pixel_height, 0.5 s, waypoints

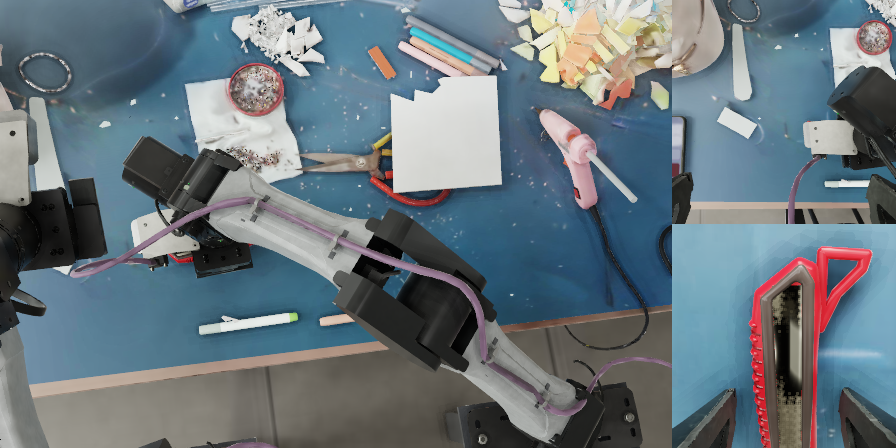R -150 1040 205, -12 99 -4, -22 1 98, 52. L -274 748 178, -5 89 46, 99 -1 12, 90. Camera 1056, 0 98 21, 100 0 0

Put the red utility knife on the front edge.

R218242015501499500458 L038209308
